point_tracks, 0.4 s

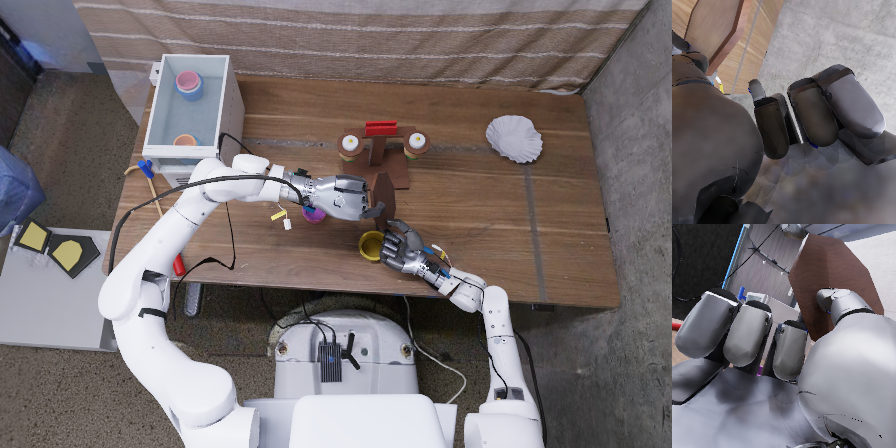R 124 -12 1111, -47 -65 -60, 84 -13 -52, 6, tips -42 -157 225, -42 -168 226, -22 -142 136, 2 -144 130, 17 -149 127. L 71 -47 1013, 46 -23 86, 88 -3 -48, 46, tips -76 142 216, -75 197 217, -40 149 120, -16 154 117, 1 158 112. Camera 1221, 1 -38 -93
0: (403.7, 248.6, 1.183)
1: (381.0, 220.0, 1.118)
2: (390.2, 218.6, 1.104)
3: (-0.042, -0.157, 0.225)
4: (-0.042, -0.168, 0.226)
5: (-0.022, -0.142, 0.136)
6: (0.002, -0.144, 0.130)
7: (0.017, -0.149, 0.127)
10: (343.7, 214.4, 0.910)
11: (380.4, 202.5, 0.997)
12: (354.2, 204.1, 1.028)
13: (-0.076, 0.142, 0.216)
14: (-0.075, 0.197, 0.217)
15: (-0.040, 0.149, 0.120)
16: (-0.016, 0.154, 0.117)
17: (0.001, 0.158, 0.112)

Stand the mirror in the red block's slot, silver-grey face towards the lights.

0: (403.7, 247.9, 1.183)
1: (382.0, 219.1, 1.116)
2: (389.2, 218.0, 1.105)
4: (-0.042, -0.167, 0.226)
10: (348.2, 211.9, 0.926)
11: (383.9, 200.6, 1.014)
12: (357.2, 202.4, 1.046)
14: (-0.074, 0.196, 0.217)
